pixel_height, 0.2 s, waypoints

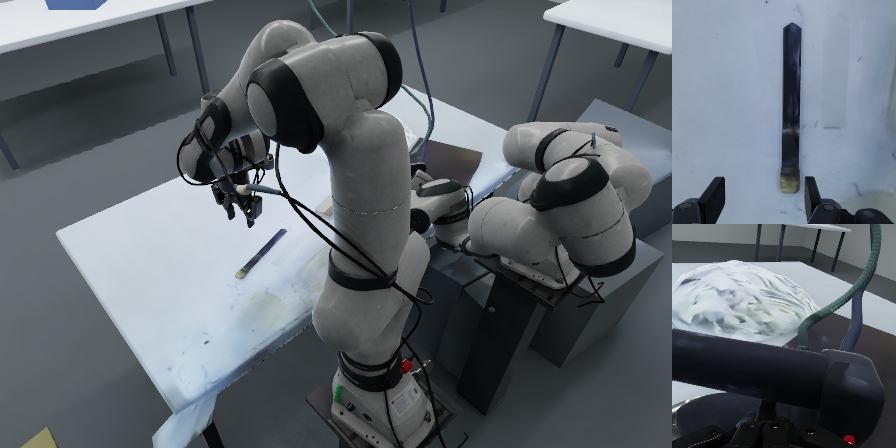R 200 873 1135, 5 38 92, 98 -18 2, 1. L -248 805 894, 0 100 0, 87 0 -50, 60. Camera 950, 0 68 74, 100 0 0

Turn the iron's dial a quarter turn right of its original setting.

R403184074499501500499 L241220145500500500499
